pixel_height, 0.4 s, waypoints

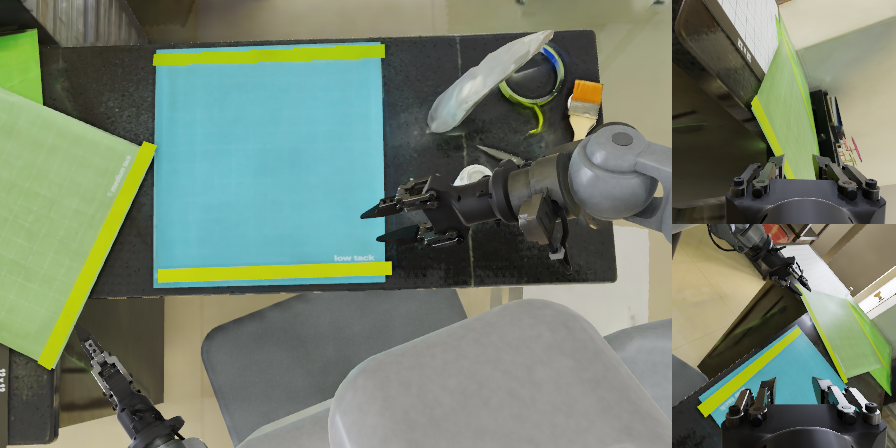R 52 1057 175, -82 56 -11, -50 -62 60, 42. L -353 1173 41, -62 19 76, 7 -95 29, 33. Camera 1215, 0 99 17, 100 0 0

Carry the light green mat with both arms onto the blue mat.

R333246145517485508493 L085333032511486487499
